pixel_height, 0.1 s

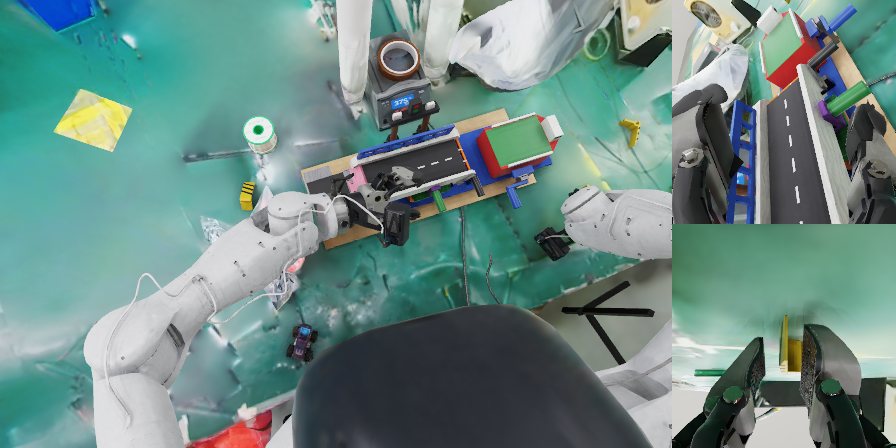R 565 1027 272, 40 86 30, -60 0 80, 23. L 150 850 250, 93 22 29, 6 70 -72, 70. Camera 1044, 0 98 22, 100 0 0

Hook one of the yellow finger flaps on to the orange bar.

R585206015500500500497 L416194194500500500501
